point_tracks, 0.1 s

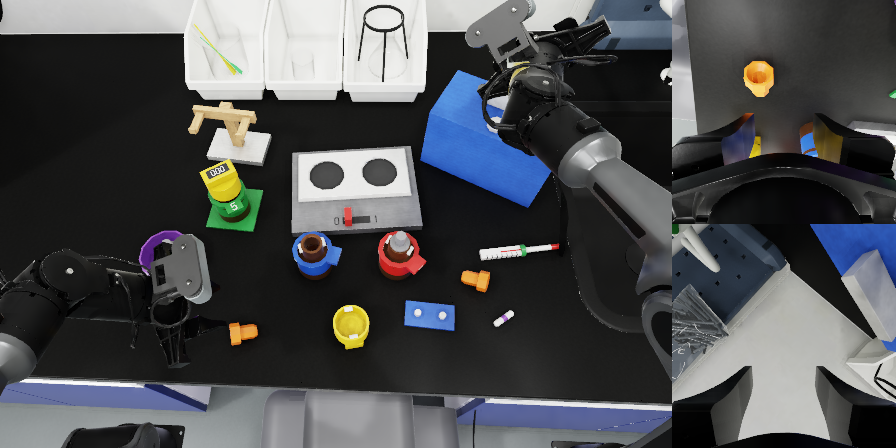R 287 -252 634, 36 -61 71, -71 32 63, 56. L -175 117 639, 52 24 82, -28 -86 43, 49. Camera 697, -4 -48 -87
0: (537.1, 76.6, 0.549)
1: (568.7, 28.1, 0.610)
2: (514.6, 59.1, 0.658)
10: (137.4, 298.1, 0.540)
11: (208.3, 284.5, 0.654)
12: (216.1, 330.7, 0.624)

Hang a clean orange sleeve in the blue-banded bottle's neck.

0: (542.4, 72.2, 0.544)
1: (579.9, 19.4, 0.597)
2: (525.5, 52.0, 0.650)
10: (147.4, 315.1, 0.553)
11: (217.3, 303.4, 0.664)
12: (223.1, 349.8, 0.631)
